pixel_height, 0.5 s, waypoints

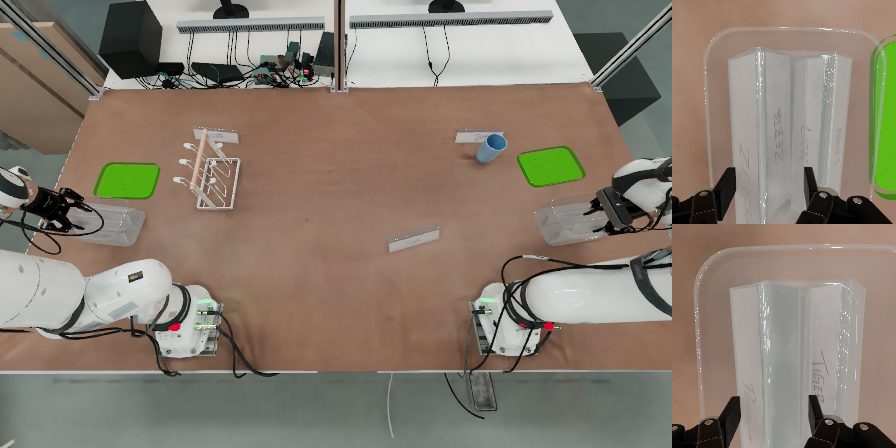R 880 850 322, 0 100 -1, -15 1 99, 60. L -861 810 324, 3 100 0, 10 0 99, 60. Camera 936, -1 94 35, 100 1 0

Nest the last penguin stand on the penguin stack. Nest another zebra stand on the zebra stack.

R592222087501500501461 L087223099500503503459
